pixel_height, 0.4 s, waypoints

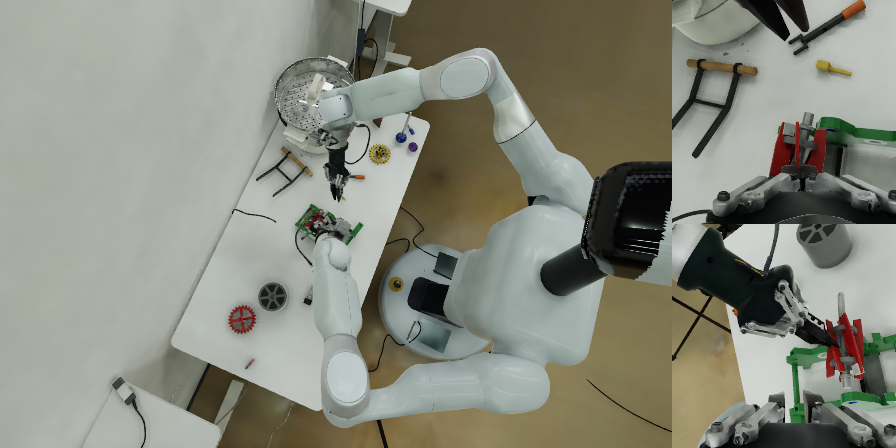R 1 1088 342, 0 76 -65, -64 50 58, 18. L -61 1180 285, -16 84 52, 83 40 -40, 2. Camera 1336, 0 97 23, 100 0 0

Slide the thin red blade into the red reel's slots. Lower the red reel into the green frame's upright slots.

R337199247500500500501 L316218142489493495498
